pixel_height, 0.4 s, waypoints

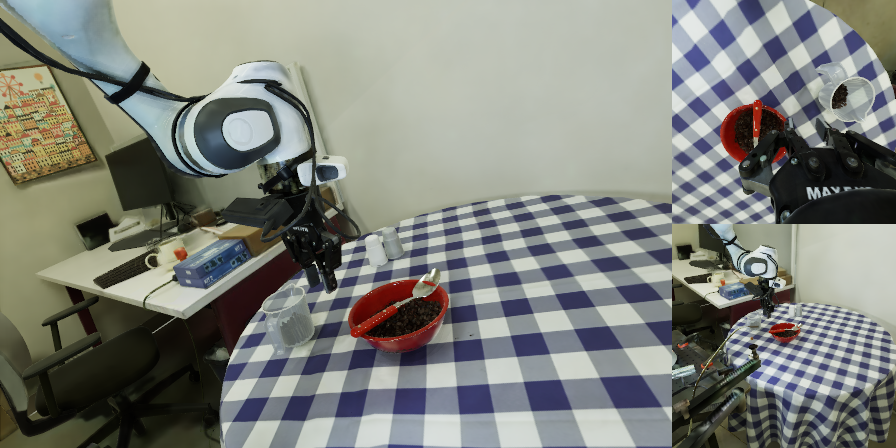R -110 265 555, -8 100 0, -67 -5 74, 38. Camera 382, -10 30 95, 95 31 0

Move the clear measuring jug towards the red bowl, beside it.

R291285122508487499501
